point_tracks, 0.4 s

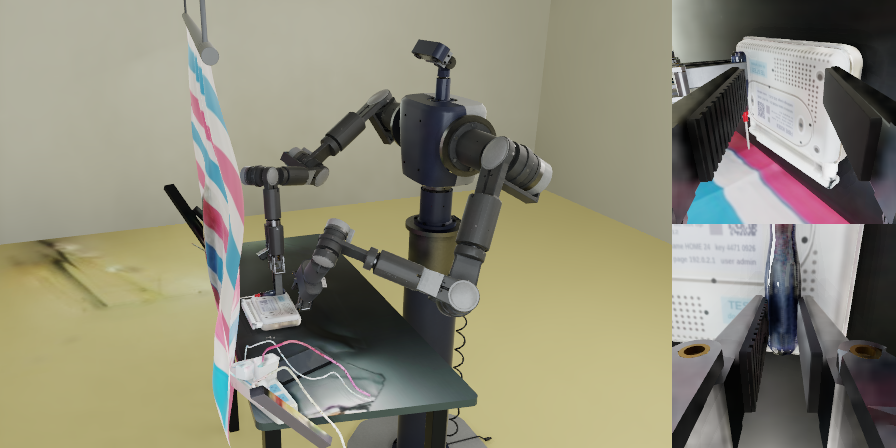R -172 191 1870, 5 98 19, -32 -16 93, 15. L -105 197 1721, -24 36 90, 20 93 -32, 42. Camera 878, 0 -94 -34
0: (275.3, 249.1, 1.848)
1: (279.4, 290.0, 1.854)
2: (276.6, 287.0, 1.886)
10: (306.2, 284.2, 1.612)
11: (299.8, 307.3, 1.711)
12: (295.6, 285.3, 1.730)

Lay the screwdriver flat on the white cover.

0: (276.7, 250.4, 1.848)
1: (281.7, 292.0, 1.846)
2: (277.6, 287.8, 1.893)
10: (306.3, 284.9, 1.614)
11: (300.0, 308.1, 1.713)
12: (295.7, 285.5, 1.733)
